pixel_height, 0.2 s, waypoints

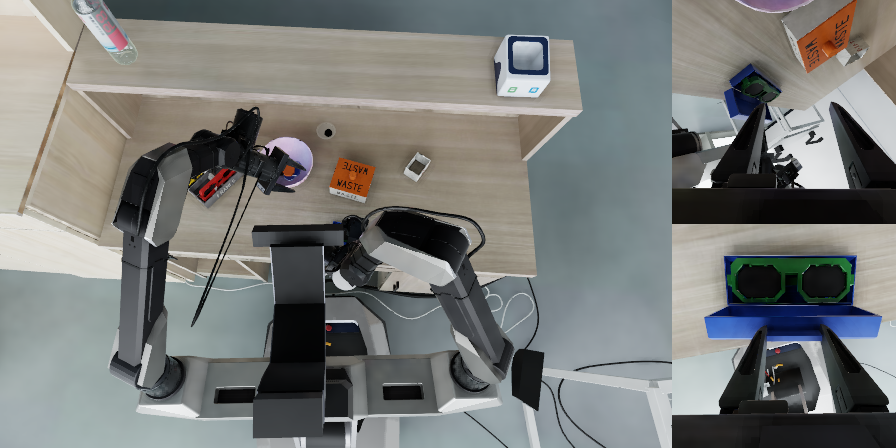R 36 919 220, 12 86 50, 97 0 -24, 44. L -109 843 382, 66 75 5, 49 -48 73, 54. Camera 1002, -1 95 30, 100 1 0

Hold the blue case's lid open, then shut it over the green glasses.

R357240090468501508498 L295179158501500500499
